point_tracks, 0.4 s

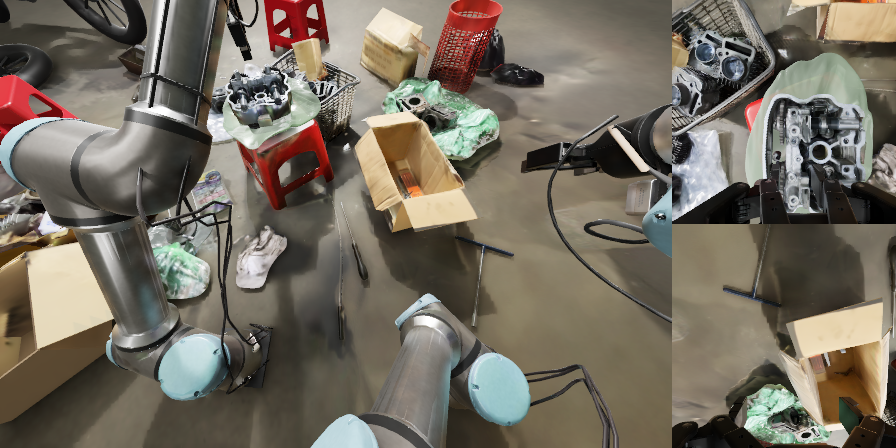R 395 -103 415, 8 -4 100, -100 -6 7, 88. L -233 -449 580, 3 41 91, 26 88 -40, 34. Camera 758, -3 -45 -89
0: (627.9, 149.7, 0.296)
1: (579.9, 169.9, 0.412)
2: (518.2, 167.3, 0.419)
10: (223.1, -13.1, 0.470)
11: (247.0, 56.6, 0.569)
12: (244.9, 44.7, 0.590)

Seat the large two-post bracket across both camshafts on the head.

10: (221.4, -18.7, 0.462)
11: (246.1, 52.9, 0.561)
12: (243.8, 40.6, 0.582)
